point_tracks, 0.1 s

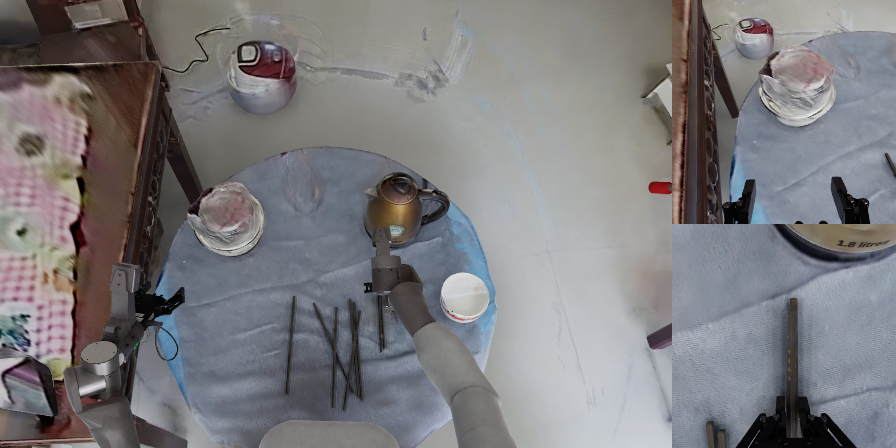R 117 180 1421, 0 26 97, 100 0 0, 12. L -377 144 1157, 17 -43 89, 98 16 -11, 70. Camera 1358, 0 -46 -89
0: (383.3, 284.2, 1.305)
1: (373.6, 290.9, 1.421)
2: (385.3, 290.9, 1.421)
10: (136.1, 322.2, 1.051)
11: (183.4, 293.3, 1.152)
12: (144.5, 286.1, 1.162)

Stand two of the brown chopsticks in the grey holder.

0: (385.0, 283.3, 1.285)
1: (377.1, 289.9, 1.401)
2: (384.6, 289.8, 1.401)
